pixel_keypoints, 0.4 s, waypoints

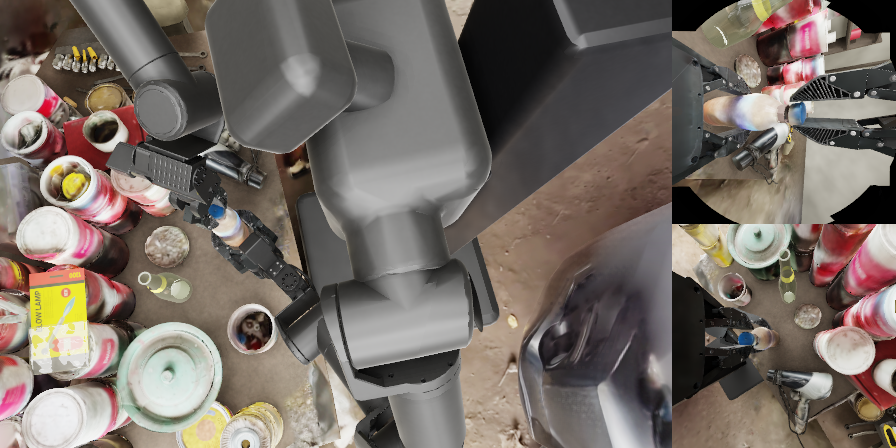R -235 -27 863, -1 26 96, 36 -90 25, 31. L -243 0 976, -69 -53 50, 68 -71 20, 64. Camera 1175, 0 -26 -96

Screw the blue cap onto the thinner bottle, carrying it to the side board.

R364450502380487506384473497 L424545500398491496385510504
